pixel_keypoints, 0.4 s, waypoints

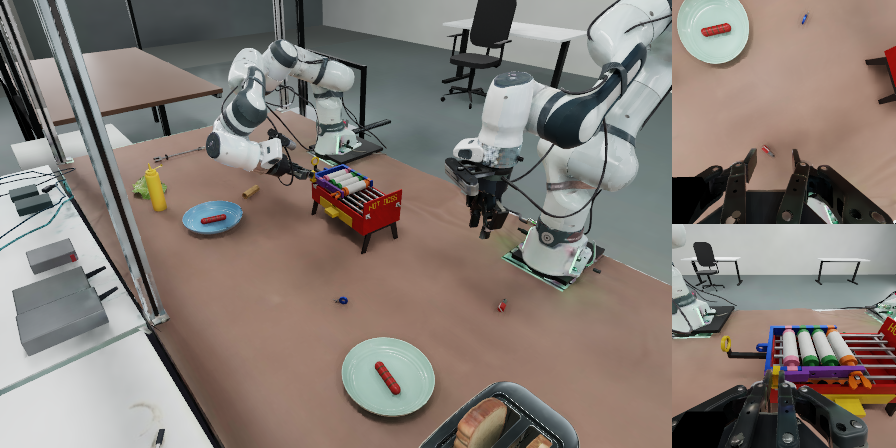R -89 -163 1400, 70 15 70, 58 45 -68, 9. L 342 11 1013, 0 84 55, -25 -53 81, 45. Camera 806, 0 -84 -55

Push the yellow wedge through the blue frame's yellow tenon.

R444416502472427499475431504 L653440500637497497649517503
